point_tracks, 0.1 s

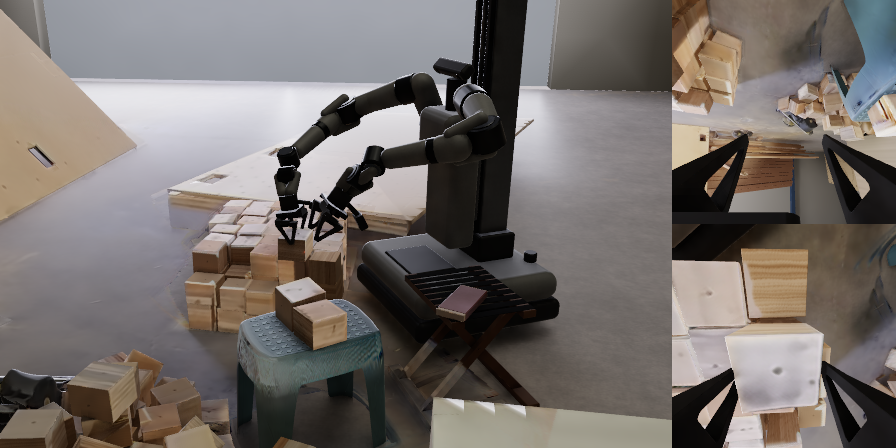R -127 39 2114, 16 96 23, -23 26 -94, 89. L -55 19 1815, -59 79 16, 21 34 -92, 89. Camera 1050, 0 -94 -34
0: (288.4, 199.1, 2.086)
1: (300.0, 231.8, 2.165)
2: (289.9, 241.7, 2.063)
10: (341.8, 195.1, 1.796)
11: (319.0, 238.5, 1.765)
12: (311.5, 224.1, 1.865)

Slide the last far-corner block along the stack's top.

0: (288.1, 190.7, 2.079)
1: (299.8, 223.7, 2.159)
2: (289.5, 233.4, 2.056)
10: (340.5, 194.3, 1.810)
11: (317.3, 237.0, 1.779)
12: (311.0, 223.3, 1.880)
